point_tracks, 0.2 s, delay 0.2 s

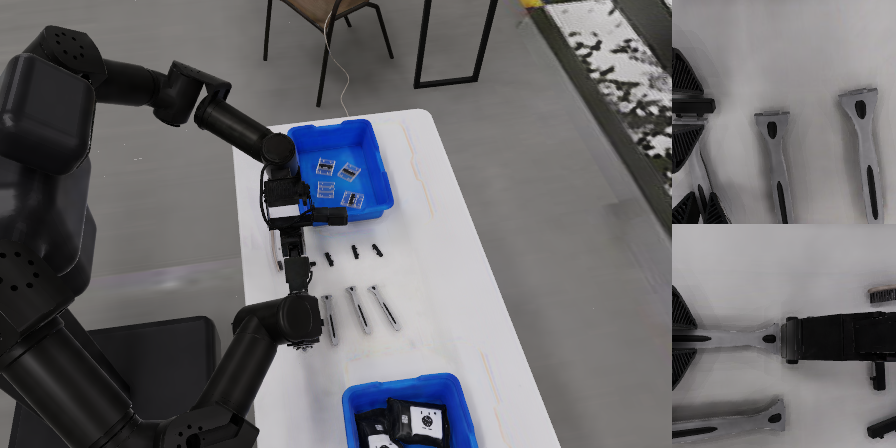R -74 233 1249, -4 24 97, 99 -10 7, 14. L -84 155 1307, 9 89 44, 9 43 -90, 21. Camera 1163, 0 -59 -81
0: (301.8, 324.5, 1.132)
1: (295.1, 329.2, 1.247)
2: (310.2, 327.5, 1.250)
10: (293.8, 245.5, 1.254)
11: (300.2, 295.3, 1.288)
12: (299.7, 285.9, 1.325)

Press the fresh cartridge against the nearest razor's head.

0: (302.0, 324.4, 1.132)
1: (298.2, 328.8, 1.248)
2: (307.2, 327.8, 1.249)
10: (294.2, 249.9, 1.246)
11: (300.6, 299.8, 1.281)
12: (300.2, 290.1, 1.318)
